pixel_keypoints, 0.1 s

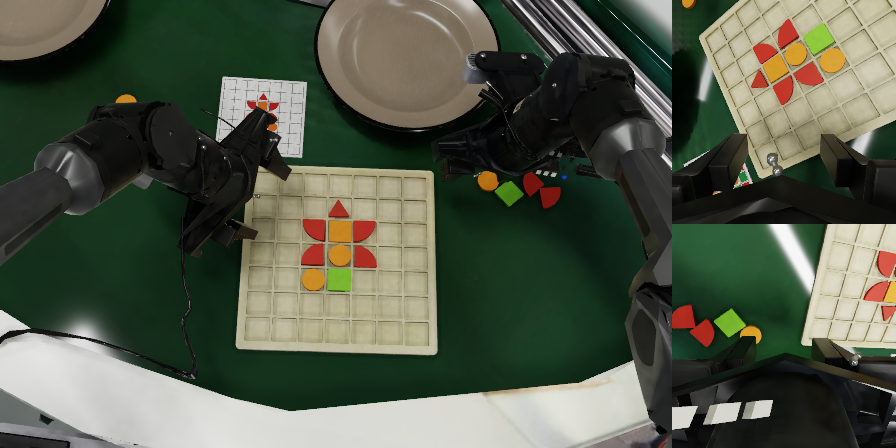R 160 -59 889, -26 29 92, -96 3 -28, 52. L -81 -25 865, 39 21 90, -47 88 0, 62. Camera 865, 5 -36 -93

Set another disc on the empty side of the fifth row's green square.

R697340482676389487623411490 L359411510409520498435407511
